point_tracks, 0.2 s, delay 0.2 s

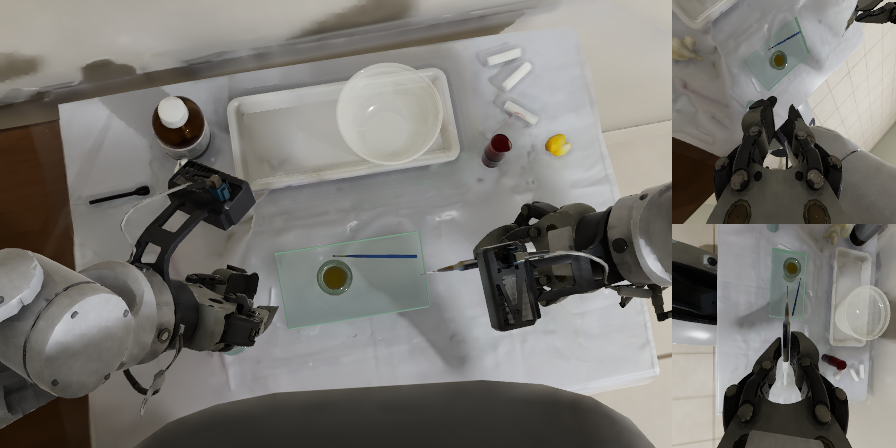R 146 35 908, -68 15 72, -21 -98 0, 11. L -71 78 861, 52 5 85, 81 31 -51, 13. Camera 997, 0 -21 -98
0: (600.9, 244.5, 0.821)
1: (493.3, 277.0, 0.908)
2: (486.5, 245.3, 0.908)
10: (167.4, 315.5, 0.758)
11: (271.2, 318.0, 0.852)
12: (242.7, 304.7, 0.869)

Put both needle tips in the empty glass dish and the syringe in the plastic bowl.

0: (540.8, 258.3, 0.815)
1: (418.0, 270.4, 0.883)
2: (416.2, 248.9, 0.882)
10: (210.2, 288.3, 0.759)
11: (343.9, 274.8, 0.818)
12: (312.5, 269.1, 0.851)
